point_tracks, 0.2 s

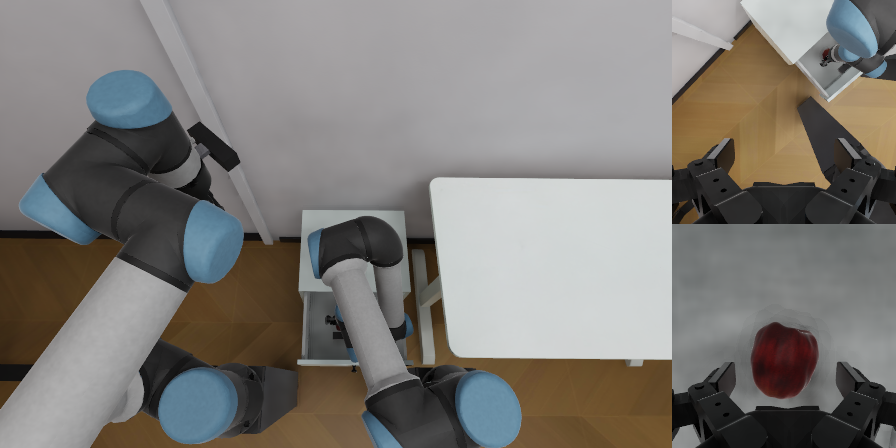R 32 390 1356, -1 40 91, -100 0 -1, 85. L -235 -16 644, 0 43 90, 73 61 -29, 85. Camera 983, 1 -41 -91
0: (345.1, 317.9, 1.246)
1: (357.4, 322.5, 1.356)
2: (331.0, 322.5, 1.356)
10: (185.6, 180.4, 0.536)
11: (228.8, 232.7, 0.628)
12: (193.8, 198.8, 0.659)

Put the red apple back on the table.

0: (345.6, 319.6, 1.280)
1: (357.6, 324.2, 1.390)
2: (331.8, 324.2, 1.390)
10: (185.6, 180.4, 0.536)
11: (228.8, 232.7, 0.628)
12: (193.8, 198.9, 0.659)
